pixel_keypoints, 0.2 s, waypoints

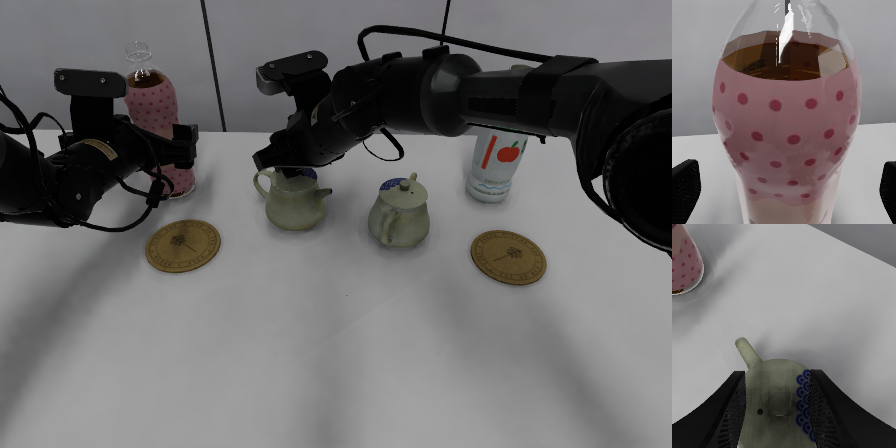R -57 -88 593, -43 12 90, 82 -37 44, 34. L -245 -126 614, 11 -45 89, 99 9 -7, 99. Camera 442, 2 -73 -68

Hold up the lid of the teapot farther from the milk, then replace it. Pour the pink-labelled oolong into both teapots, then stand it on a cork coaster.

R495368510439419507476399510 L276401533365367530282357528
